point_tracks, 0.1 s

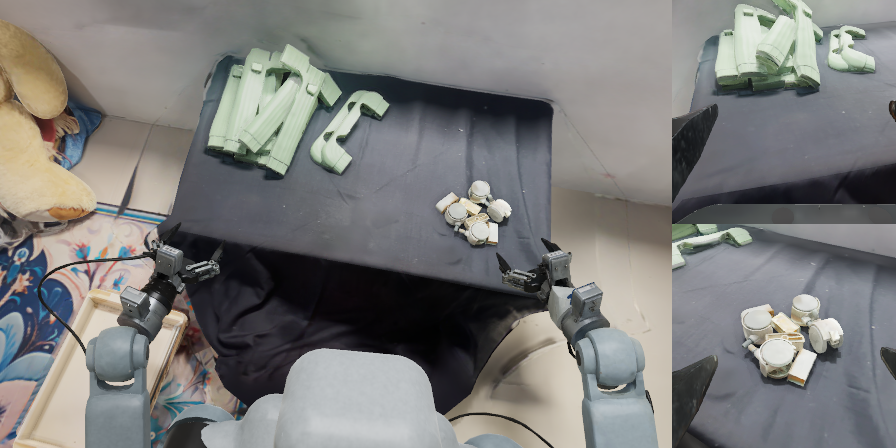R 384 46 1112, -25 -60 76, 95 -29 8, 101. L -276 15 1100, 35 -72 61, 93 34 -13, 101. Camera 1168, 2 -42 -91
0: (550.8, 285.2, 1.021)
1: (492.1, 254.4, 1.107)
2: (545.8, 237.5, 1.117)
10: (172.2, 276.3, 1.027)
11: (229.6, 241.5, 1.092)
12: (177.0, 221.5, 1.108)

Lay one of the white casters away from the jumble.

0: (552.3, 264.3, 1.031)
1: (491.6, 245.9, 1.125)
2: (541.7, 223.8, 1.138)
